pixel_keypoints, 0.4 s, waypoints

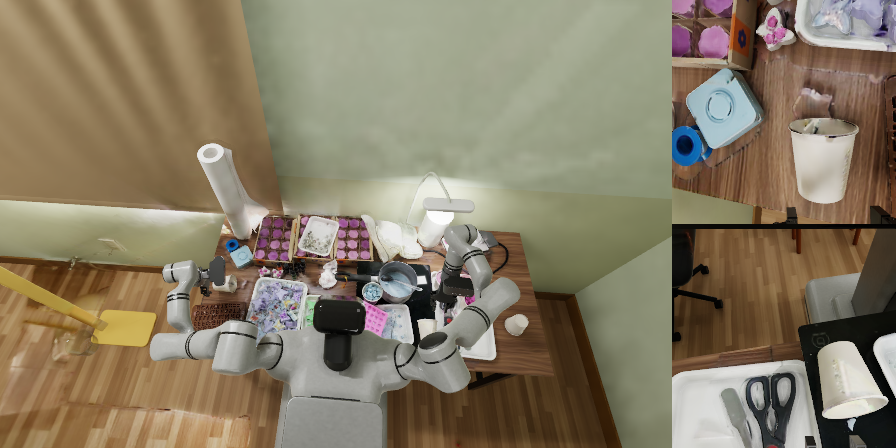R 368 295 1231, -3 81 58, -98 -13 14, 32. L -485 225 1336, -8 25 96, 2 97 -25, 66. Camera 1347, 1 -53 -85

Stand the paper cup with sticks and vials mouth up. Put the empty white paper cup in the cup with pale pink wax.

R608609518610646516592642517 L374585540382605537383573536
